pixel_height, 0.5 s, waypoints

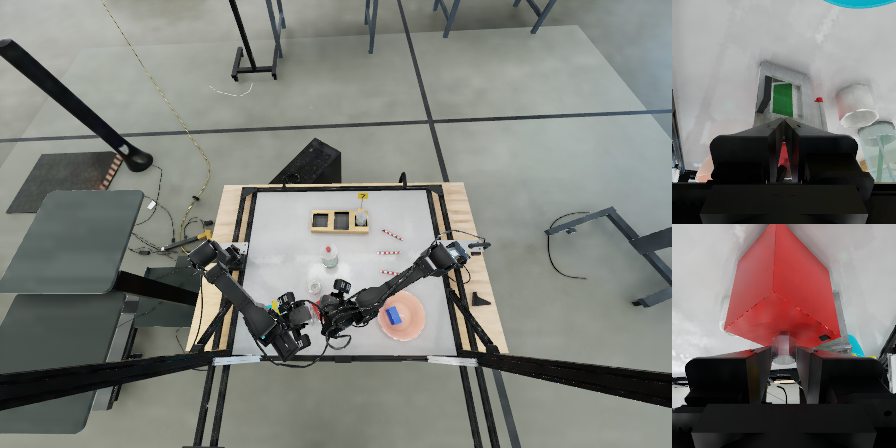R -61 913 98, -60 78 17, -26 1 -97, 20. L -136 934 60, 45 87 20, -40 0 91, 0. Camera 1026, -2 91 42, 100 3 0

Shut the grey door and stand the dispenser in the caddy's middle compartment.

R326306113500500500480 L310318093500493500500
